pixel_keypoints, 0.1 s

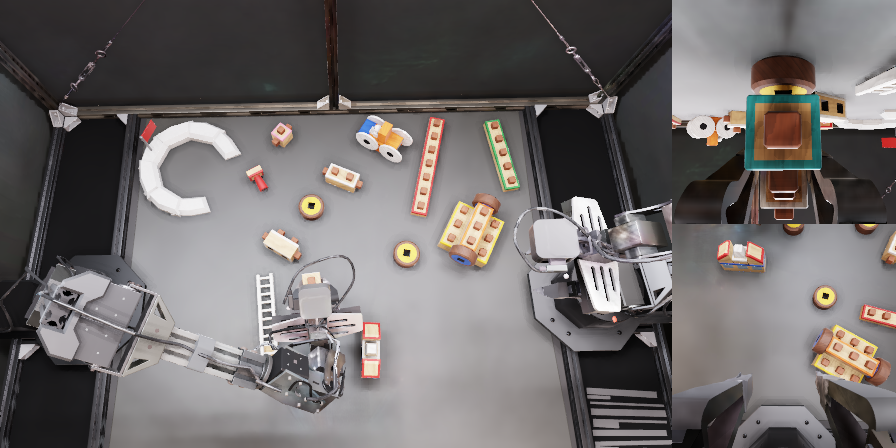R 292 68 697, -43 30 85, -4 -95 31, 51. L -42 109 865, -10 -66 75, -99 12 -3, 31. Camera 925, -1 -31 -95

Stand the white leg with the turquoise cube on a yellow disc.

R775538500703607499695532501 L481678496472594496483592495
